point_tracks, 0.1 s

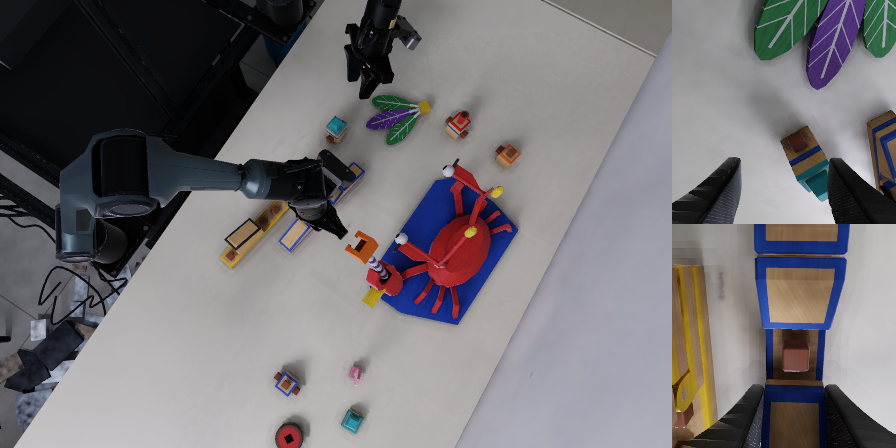R -43 -21 951, 1 19 98, 74 66 -14, 31. L 48 -280 960, -20 60 77, 40 77 -50, 50. Camera 964, 0 -21 -98
0: (310.1, 198.6, 0.834)
1: (304.6, 205.0, 0.955)
2: (323.4, 222.0, 0.948)
10: (376.2, 28.3, 0.867)
11: (367.9, 94.7, 0.942)
12: (352.8, 72.9, 0.977)

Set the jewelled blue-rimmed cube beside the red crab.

0: (310.2, 198.6, 0.834)
1: (310.3, 210.2, 0.953)
2: (317.7, 216.8, 0.950)
10: (378.7, 34.6, 0.880)
11: (366.5, 100.5, 0.949)
12: (346.2, 78.8, 0.979)
